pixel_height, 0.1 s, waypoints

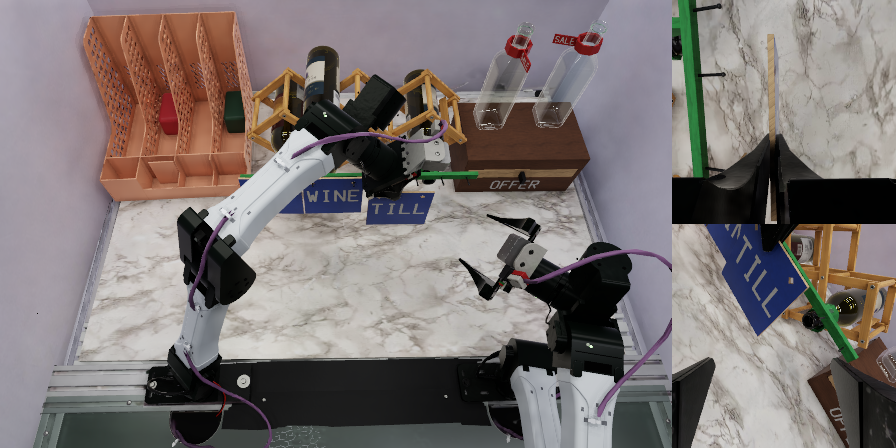R 243 691 356, -76 12 64, 49 -55 68, 85. L 114 707 461, 67 75 2, 1 2 -100, 4. Camera 941, 0 87 49, 100 0 0

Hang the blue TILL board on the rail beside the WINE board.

R478241250500500500501 L395187218499499502496
